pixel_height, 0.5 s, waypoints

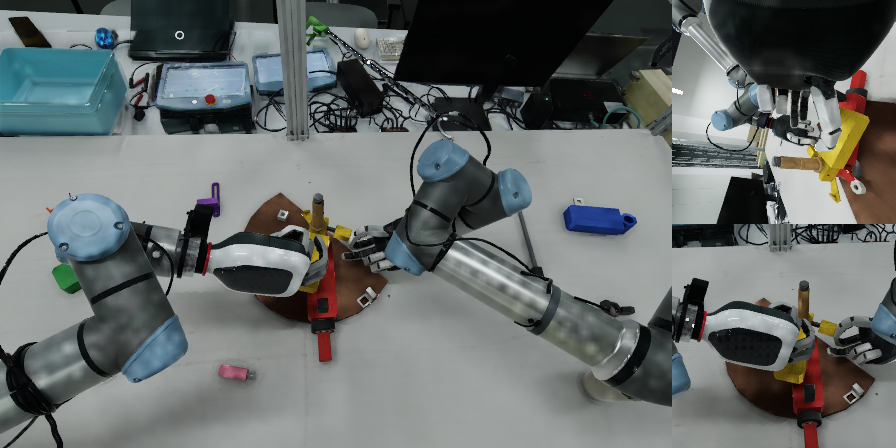R 67 747 391, -97 -1 24, -1 100 -1, 0, tips -29 126 178, -29 141 180, -52 159 185, -19 106 114, -62 116 85. L -35 652 330, 20 86 47, -92 0 40, 73, tips -66 -88 183, -63 -178 187, -84 -159 173, -37 -102 119, -79 -117 77. Camera 844, 4 86 50, 100 -5 0

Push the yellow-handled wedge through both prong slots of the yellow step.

R346242097500500500499i500500500m500500500r500500500 L301246193500500500507t500499500r500500500
